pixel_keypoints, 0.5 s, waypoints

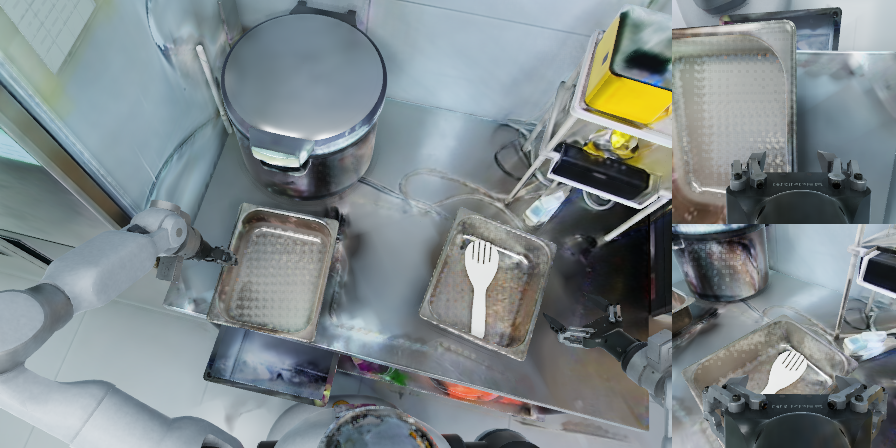R 481 167 1025, -35 -42 84, 91 -37 20, 102. L -279 96 1215, 22 29 93, -96 -12 27, 64. Camera 1821, 1 -39 -92

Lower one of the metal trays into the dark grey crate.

L374533538384557529410561528
